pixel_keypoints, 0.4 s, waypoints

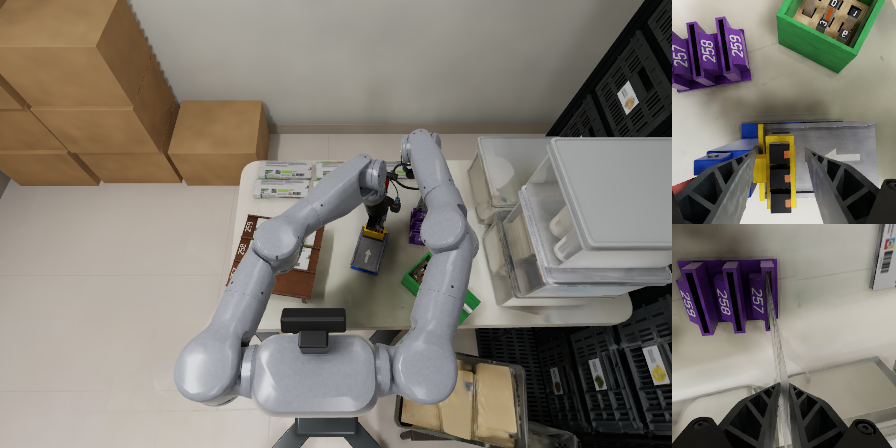R 330 -117 1221, 40 36 85, 16 -93 32, 5. L 144 0 1173, 28 52 81, -31 84 -44, 35. Camera 1212, 1 -48 -88

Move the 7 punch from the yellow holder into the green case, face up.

R592423501598456499599440503 L537468500543509502547491498
